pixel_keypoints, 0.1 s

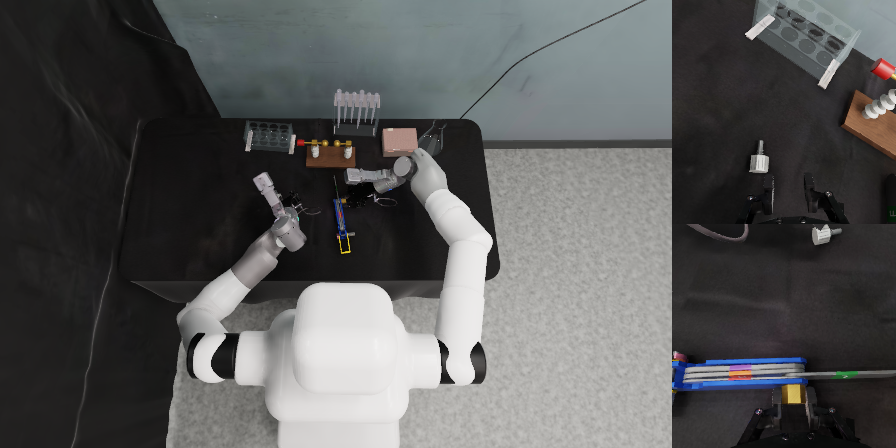R 35 -78 1322, -72 32 61, -14 -93 33, 21. L -159 -86 1275, -14 -46 88, 85 -52 -13, 30. Camera 1245, 1 -33 -94

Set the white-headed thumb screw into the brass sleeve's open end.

R538445500511470503510461497 L451481506455451506439464501
